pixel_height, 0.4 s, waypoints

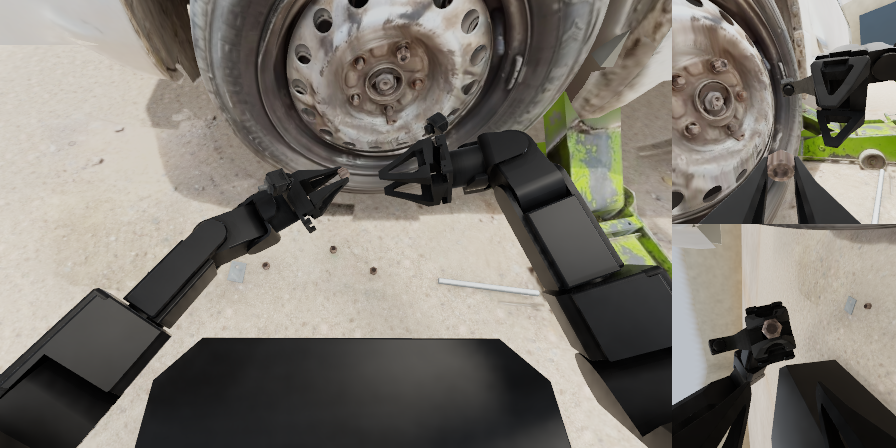R 86 380 297, -95 32 0, 31 94 11, 49. L 6 391 316, 86 -21 47, 50 18 -85, 19. Base. Camera 761, 0 87 50, 100 0 0

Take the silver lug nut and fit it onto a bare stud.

R383218283515490454501 L345155380526442531488 B500500500
